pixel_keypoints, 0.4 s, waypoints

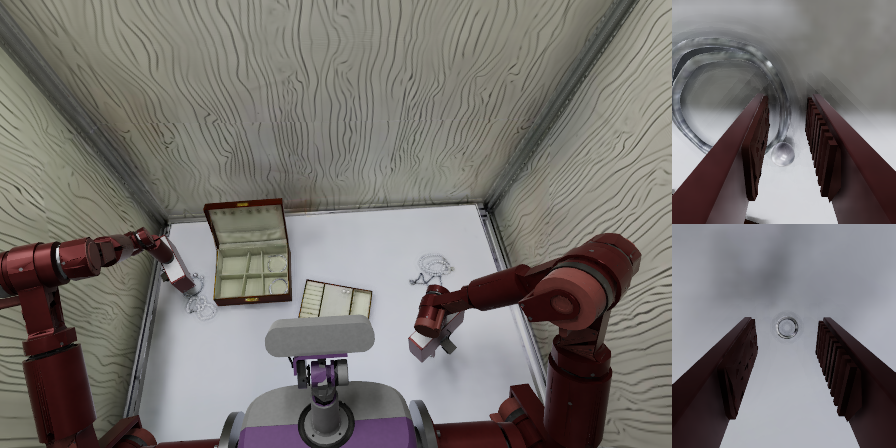R 281 346 1025, 19 65 74, -76 57 -31, 33. L -485 176 1197, 1 48 88, -57 -72 40, 20. Camera 1142, -1 -49 -87

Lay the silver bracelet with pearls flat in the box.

R600656500607674501592696499 L337558496352576493353583500
